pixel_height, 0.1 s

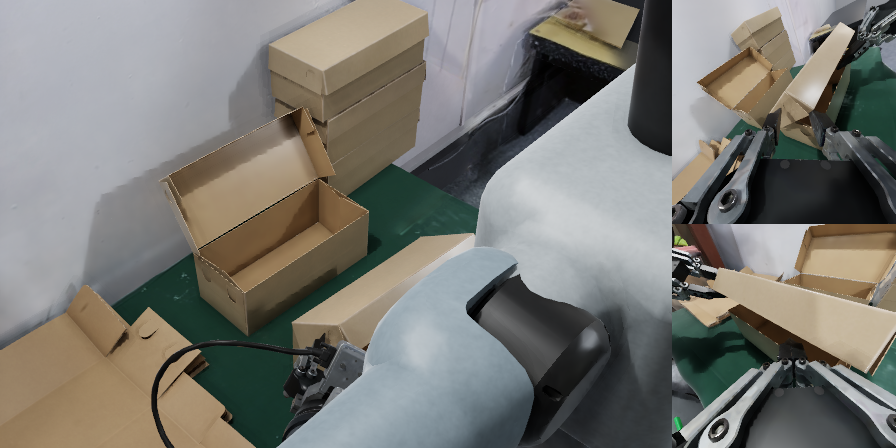R 136 794 754, -90 43 8, 9 0 100, 0. L 1 759 645, 11 31 94, 89 39 -23, 37. Camera 888, 0 66 75, 100 0 0

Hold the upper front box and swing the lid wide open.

R444305085499500497500 L329322155500502500499
